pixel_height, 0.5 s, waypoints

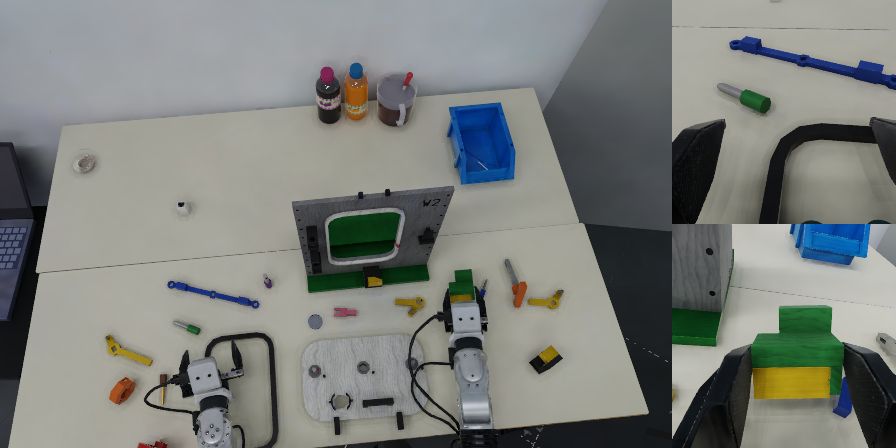R 229 967 319, 4 23 97, 98 -21 1, 48. L -265 977 210, -24 33 91, 97 5 24, 83. Camera 1017, -2 90 44, 100 2 0

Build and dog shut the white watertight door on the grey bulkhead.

R460324057503489501487
